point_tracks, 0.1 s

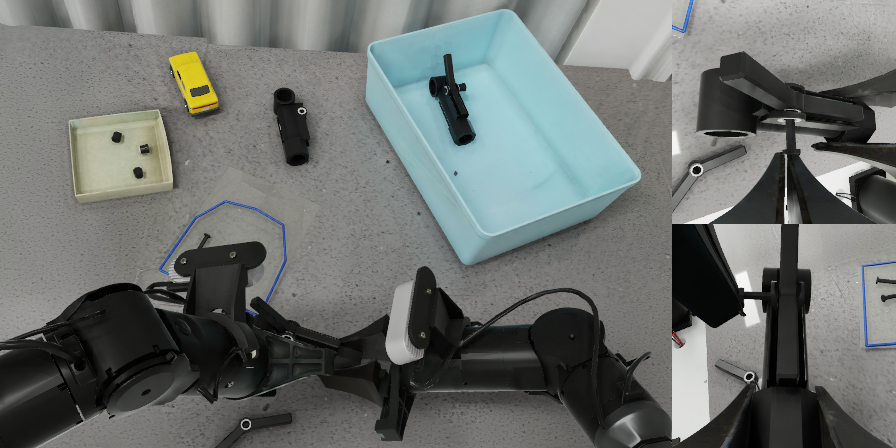R 6 137 633, -90 13 41, 22 -68 70, 30. L -55 129 586, 36 26 90, 93 -9 -35, 0. Camera 714, 11 -50 -86
0: (462.5, 358.0, 0.584)
1: (336.8, 385.0, 0.616)
2: (347.7, 343.0, 0.651)
10: (204.0, 355.6, 0.478)
11: (285.3, 365.4, 0.582)
12: (265.5, 365.6, 0.589)

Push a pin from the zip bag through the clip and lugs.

0: (462.6, 357.0, 0.585)
1: (340.9, 368.4, 0.629)
2: (345.8, 351.9, 0.643)
10: (206.3, 350.5, 0.480)
11: (287.6, 361.5, 0.584)
12: (267.8, 361.7, 0.591)
